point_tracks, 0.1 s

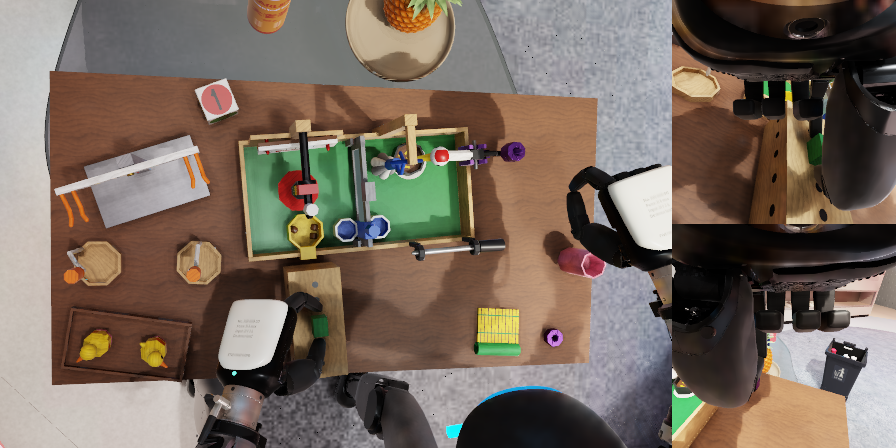R 315 -45 779, -27 -44 86, 14 87 48, 0, tips -29 -88 198, -26 -103 207, -11 -72 124, 12 -75 124, 33 -86 130. L -25 141 799, 56 -11 82, -10 -99 -6, 37, tips 3 76 200, 4 130 208, 10 76 122, 32 81 120, 54 87 122. Camera 1016, 18 4 -98
0: (633.9, 230.1, 0.676)
1: (570.7, 183.8, 0.774)
2: (569.9, 197.1, 0.783)
3: (-0.029, -0.088, 0.198)
4: (-0.026, -0.103, 0.207)
5: (-0.011, -0.072, 0.124)
6: (0.012, -0.075, 0.124)
7: (0.033, -0.086, 0.130)
10: (260.3, 350.8, 0.700)
11: (316.2, 305.7, 0.797)
12: (320.3, 346.1, 0.801)
13: (0.003, 0.076, 0.200)
14: (0.004, 0.130, 0.208)
15: (0.010, 0.076, 0.122)
16: (0.032, 0.081, 0.120)
17: (0.054, 0.087, 0.122)

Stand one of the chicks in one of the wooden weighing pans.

0: (633.8, 230.3, 0.676)
1: (570.7, 183.9, 0.774)
2: (569.8, 197.2, 0.784)
10: (261.7, 355.7, 0.681)
11: (318.9, 305.9, 0.777)
12: (323.7, 353.2, 0.781)
13: (0.003, 0.077, 0.200)
